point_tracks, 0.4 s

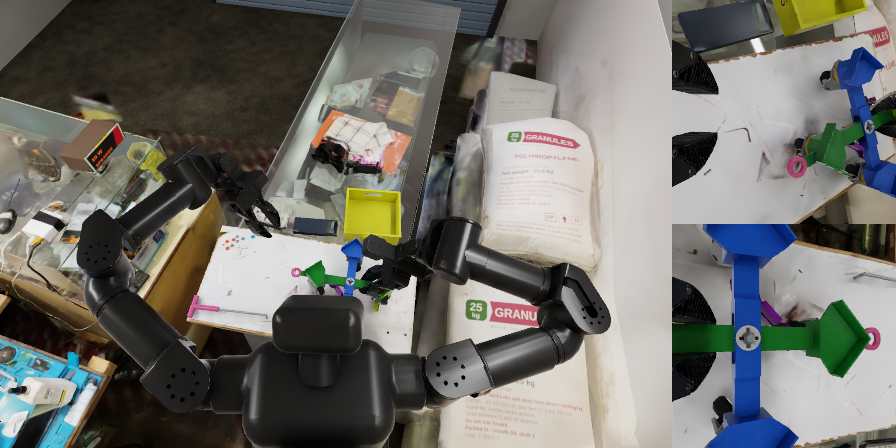R 81 169 1093, -52 41 75, 16 -82 55, 24. L -185 14 1134, 48 68 55, -48 73 -49, 34. Camera 1091, 3 -55 -84
0: (392.9, 271.8, 1.003)
1: (364.6, 293.0, 1.081)
2: (366.6, 278.5, 1.105)
10: (245.6, 198.5, 1.068)
11: (265.8, 235.9, 1.120)
12: (276.4, 221.8, 1.147)

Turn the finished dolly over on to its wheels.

0: (393.3, 270.4, 1.004)
1: (365.4, 287.3, 1.089)
2: (366.3, 280.7, 1.100)
10: (245.5, 198.6, 1.068)
11: (265.5, 236.1, 1.120)
12: (276.5, 221.7, 1.147)
